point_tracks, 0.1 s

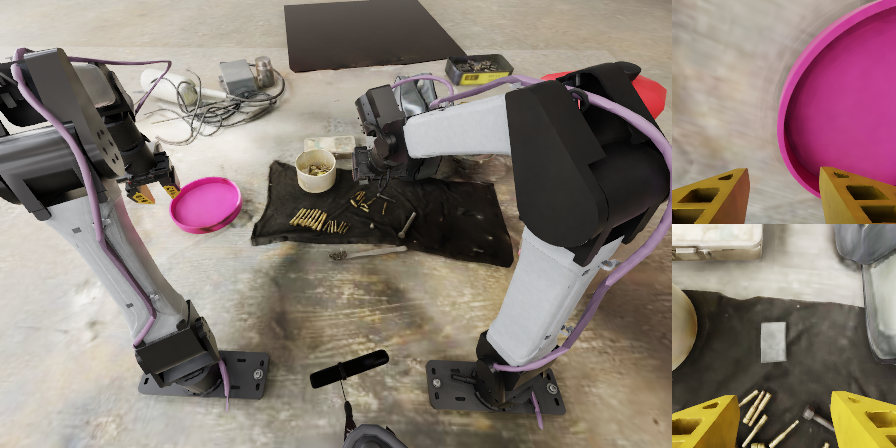R 83 -123 693, -5 0 100, 99 -9 5, 45. L -376 -60 666, 1 62 78, 93 -30 22, 36. Camera 553, -1 -61 -79
0: (384.5, 157.7, 0.573)
1: (358.9, 170.3, 0.691)
2: (387.4, 168.0, 0.695)
10: (131.9, 151.1, 0.572)
11: (175.0, 192.4, 0.673)
12: (147.7, 199.6, 0.660)

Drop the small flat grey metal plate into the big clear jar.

0: (376.7, 156.4, 0.606)
1: (353.3, 165.2, 0.724)
2: (380.6, 162.7, 0.727)
10: (132.0, 151.1, 0.572)
11: (174.8, 192.4, 0.672)
12: (148.0, 199.5, 0.660)
